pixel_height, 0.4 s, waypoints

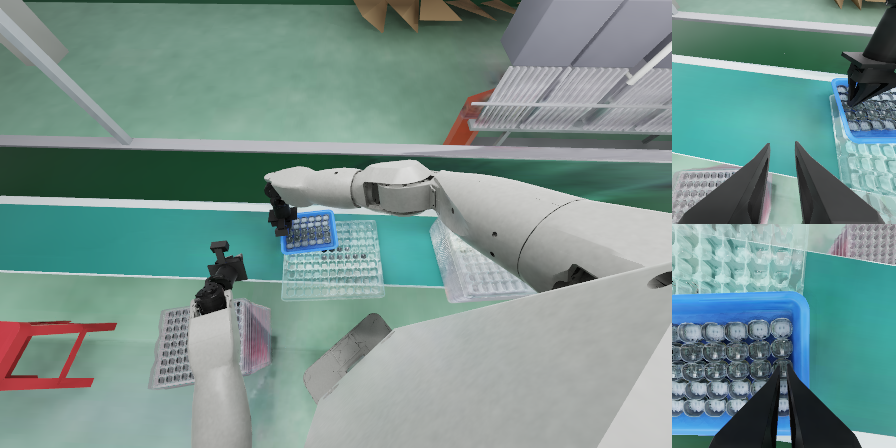R -193 833 385, 4 94 -33, -99 0 -12, 8. L -337 757 253, -10 65 76, 99 0 13, 29. Base. Head -38 63. Camera 900, -1 89 45, 100 1 0

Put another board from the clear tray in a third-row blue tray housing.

R288231066500500500512 L236258143500500500501 B500500500 E500501
